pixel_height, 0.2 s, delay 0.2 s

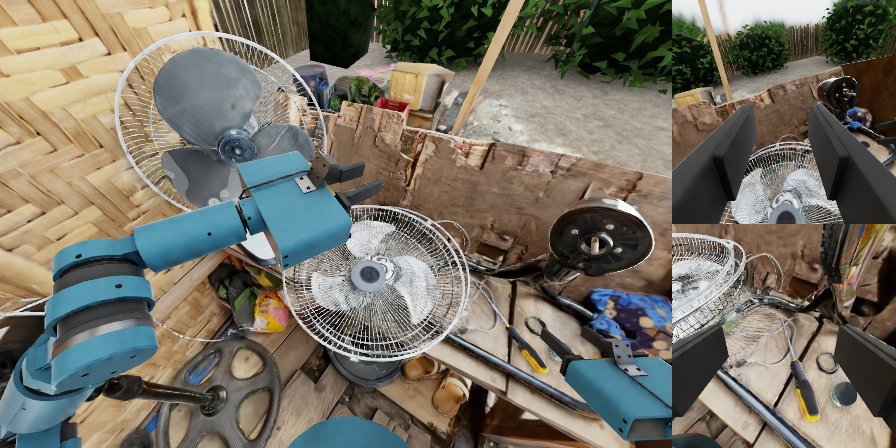R 418 510 124, -3 53 85, 100 0 3, 71. L 26 209 261, 84 15 52, 50 13 -85, 34. Camera 727, -5 76 65, 100 7 0

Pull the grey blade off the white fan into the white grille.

R569337222500499500501 L364180518500500500499
